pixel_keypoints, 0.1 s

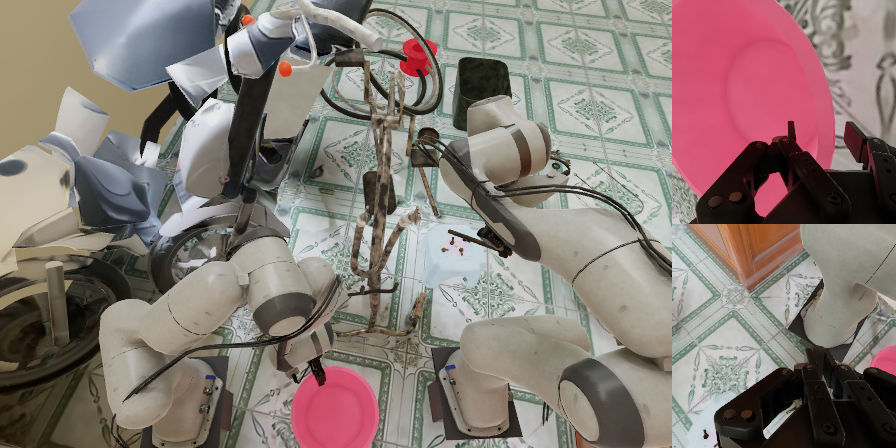R 384 61 855, 30 85 44, -82 46 -33, 12. L -60 508 1249, 15 85 51, -41 -42 81, 51. Camera 1424, 1 -53 -85

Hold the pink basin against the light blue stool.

R663472500671537498665543502 L476691500479718497485738503
